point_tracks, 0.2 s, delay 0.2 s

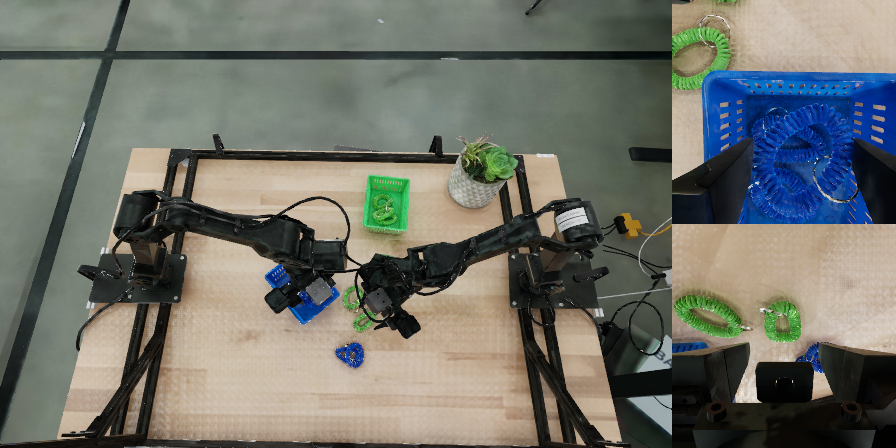R 81 213 989, -51 63 59, 55 76 -35, 56. L -58 160 973, 15 58 80, -76 59 -28, 50. Camera 1030, 0 -42 -91
0: (401.3, 287.3, 0.919)
1: (361.5, 301.8, 1.002)
2: (380.1, 328.8, 0.976)
10: (299.2, 267.4, 0.877)
11: (298.9, 303.0, 0.963)
12: (322.3, 283.9, 0.983)

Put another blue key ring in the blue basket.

0: (395.2, 292.3, 0.930)
1: (358.3, 305.5, 1.018)
2: (376.3, 332.0, 0.992)
10: (300.3, 271.2, 0.900)
11: (306.5, 300.2, 0.992)
12: (316.1, 292.3, 1.000)
